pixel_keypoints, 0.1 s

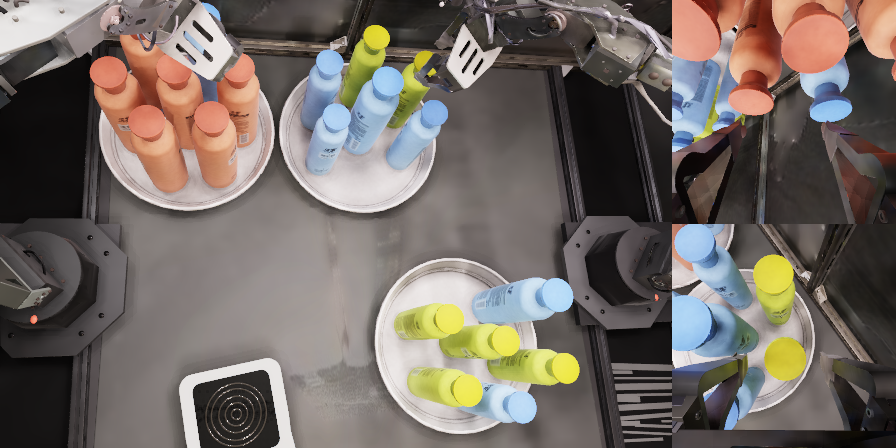R 141 -242 759, -54 -5 84, 53 -80 29, 65. L -156 -234 643, 23 -19 95, -72 -69 4, 64. Camera 846, 17 -24 -96

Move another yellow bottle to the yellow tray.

R648236529573293527598236524 L324197500353188500402260500
